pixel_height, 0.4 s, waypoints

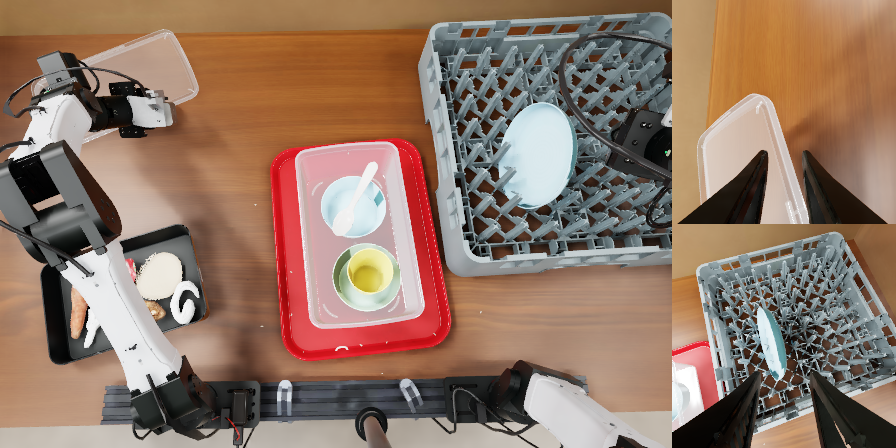R 370 471 262, 16 77 61, 97 0 -26, 42. L -355 764 495, 47 69 55, 7 59 -80, 30. Camera 789, 0 95 30, 100 0 0

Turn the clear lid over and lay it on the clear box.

R634138318500501500501 L153095068499476520499
